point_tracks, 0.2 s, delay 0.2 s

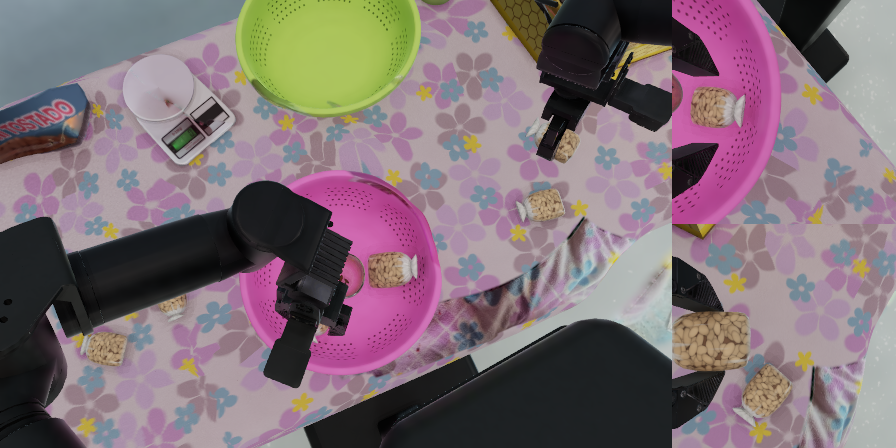R 391 -149 879, 22 31 92, -55 82 -15, 58. L -40 157 807, -8 41 91, -94 -34 7, 65. Camera 951, 0 -18 -98
0: (570.3, 104.4, 0.768)
1: (565.9, 123.5, 0.884)
2: (544.7, 158.0, 0.873)
10: (314.4, 300.5, 0.698)
11: (287.1, 311.0, 0.810)
12: (335.7, 329.0, 0.804)

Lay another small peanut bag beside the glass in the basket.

0: (578.8, 96.0, 0.742)
1: (571.3, 121.3, 0.858)
2: (551.5, 149.2, 0.849)
10: (303.4, 299.3, 0.674)
11: (276.6, 311.6, 0.786)
12: (330.6, 327.4, 0.781)
